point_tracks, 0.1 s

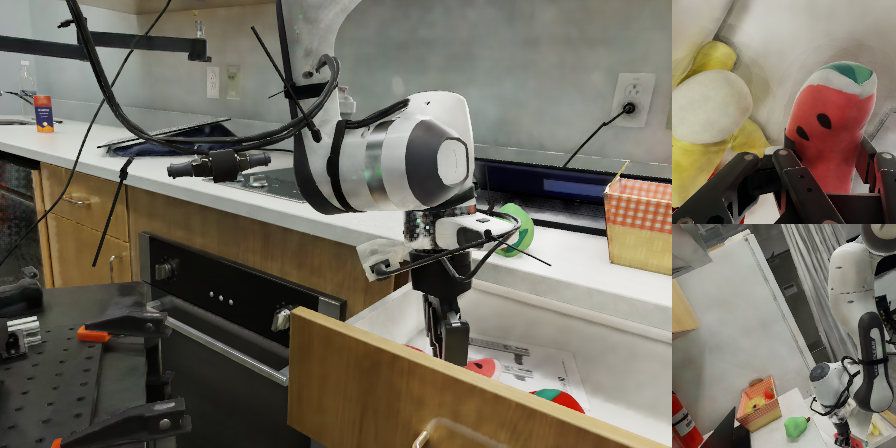R 139 193 590, 7 99 11, -1 -11 99, 45. Camera 203, 6 -96 -26
0: (441.8, 283.9, 0.576)
1: (452.3, 388.2, 0.557)
2: (440.0, 365.7, 0.622)

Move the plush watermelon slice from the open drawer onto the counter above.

0: (435.9, 264.4, 0.570)
1: (442.3, 362.2, 0.571)
2: (437.8, 354.3, 0.596)
